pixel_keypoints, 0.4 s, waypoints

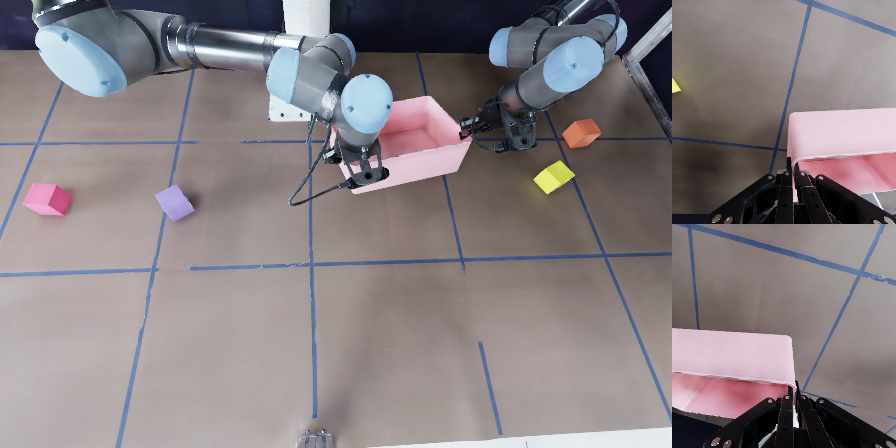R 26 -156 783, -7 7 99, -95 29 -9, 5. L 329 -228 829, -21 12 97, -96 17 -23, 5. Camera 807, 5 -42 -91

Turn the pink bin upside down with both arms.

R485325428493393411486396412 L646296417620369405626368401
